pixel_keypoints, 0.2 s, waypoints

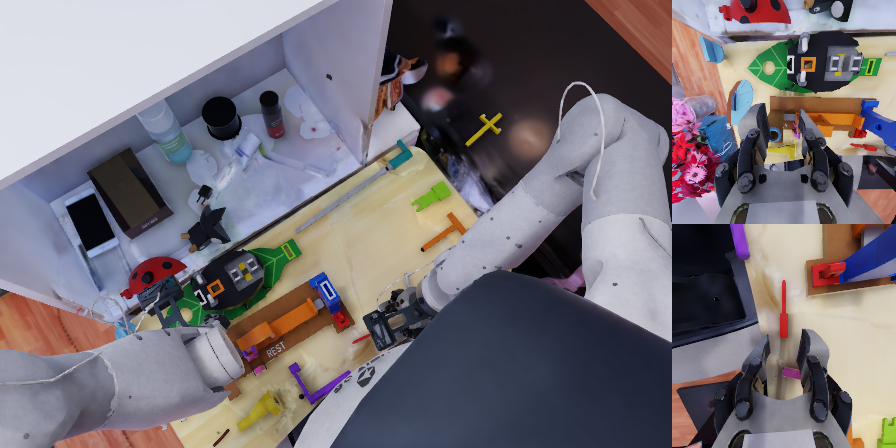R 110 202 1120, -45 46 76, -41 -87 28, 38. L -242 185 999, -23 -6 97, 83 -54 16, 39. Camera 1150, 0 -30 -95

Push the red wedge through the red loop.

R584621507558673505544630507 L367680500382638500352667500
